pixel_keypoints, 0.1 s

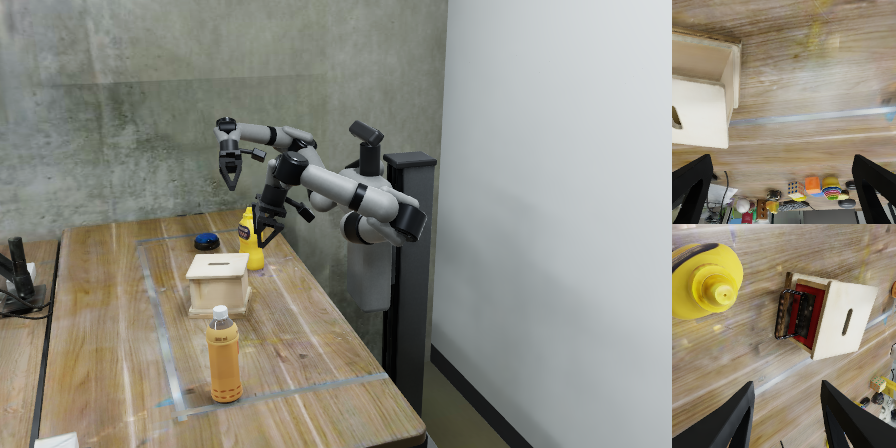R -311 -117 1956, 11 96 -24, 17 -26 -95, 42. L -185 31 1591, -34 91 25, 21 34 -92, 89. Base. Camera 832, 0 -94 -34

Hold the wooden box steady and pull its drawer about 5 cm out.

R394386500397447502397436498 L440451500427531500422507500 B510500500
